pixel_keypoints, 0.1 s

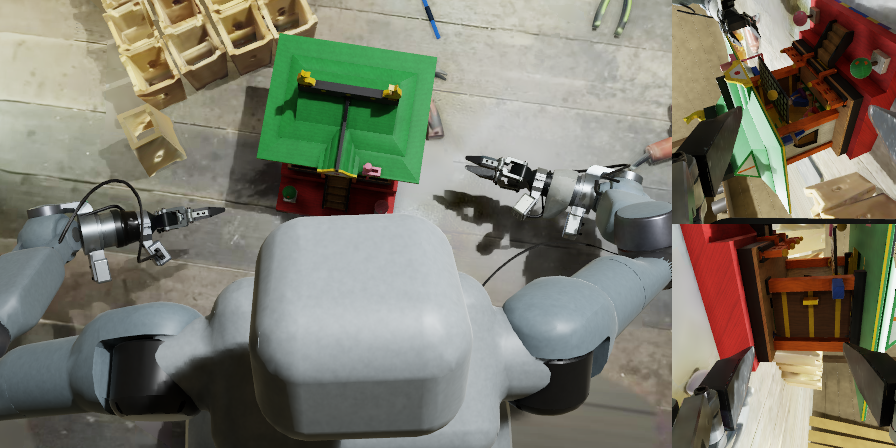R 269 -121 1439, -93 -28 22, -16 -22 -96, 60. L -225 -23 1351, 90 -17 39, -39 5 92, 79. Camera 1544, 0 -17 -99

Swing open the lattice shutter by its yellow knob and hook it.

done
